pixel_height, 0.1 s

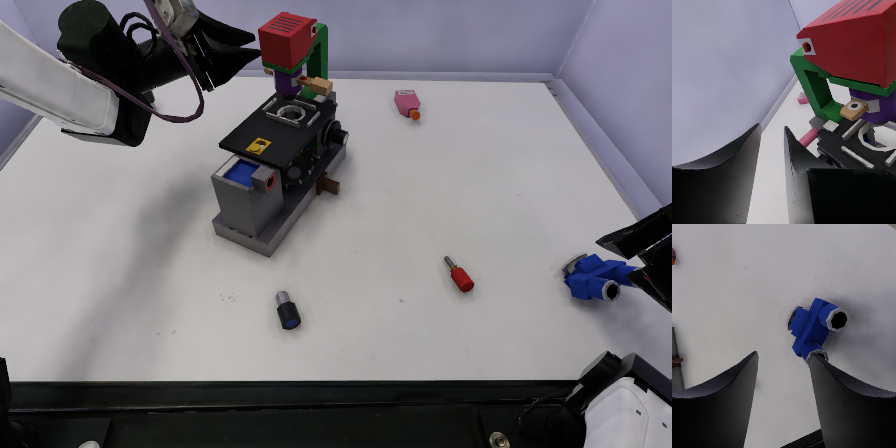R 357 368 270, 21 60 77, 67 49 -56, 52. L -124 273 580, 89 -21 41, 46 46 -76, 23. Camera 483, 2 76 65, 100 -3 0

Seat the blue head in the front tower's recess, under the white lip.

R617271097497503511499 L248044210500500500501
